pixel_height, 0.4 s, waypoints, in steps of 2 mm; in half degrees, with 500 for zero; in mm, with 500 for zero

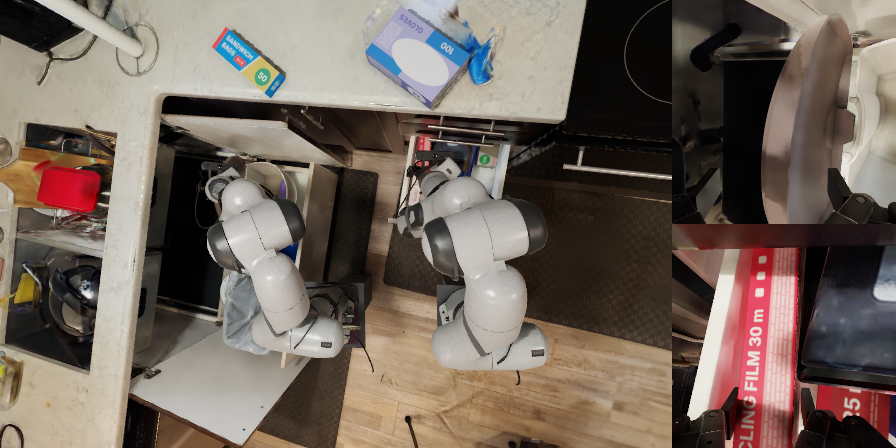R 5 1298 192, -15 90 40, 98 18 -3, 52. L -784 1208 119, -56 82 8, 82 57 -6, 88. Camera 1775, -24 97 -1, 97 24 0

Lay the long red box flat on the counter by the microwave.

R422168237498504487501 L214186284502500502499
